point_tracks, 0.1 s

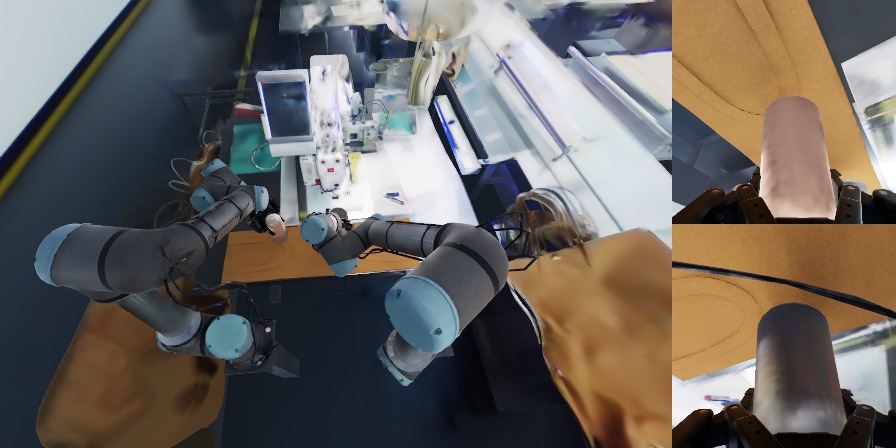R 11 -18 1078, 24 -12 96, -94 -28 20, 78. L -226 12 1080, 60 64 49, 44 -77 46, 62. Camera 1056, -3 -52 -85
0: (330.7, 222.9, 0.962)
1: (350.9, 222.9, 1.068)
2: (326.9, 215.9, 1.088)
10: (254.2, 206.2, 1.021)
11: (282.9, 218.9, 1.099)
12: (271.5, 235.4, 1.061)

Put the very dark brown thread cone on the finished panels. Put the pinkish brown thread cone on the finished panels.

0: (330.7, 224.2, 0.968)
1: (345.8, 222.6, 1.078)
2: (331.8, 218.5, 1.090)
10: (254.7, 207.5, 1.026)
11: (280.5, 224.0, 1.095)
12: (274.8, 232.4, 1.075)
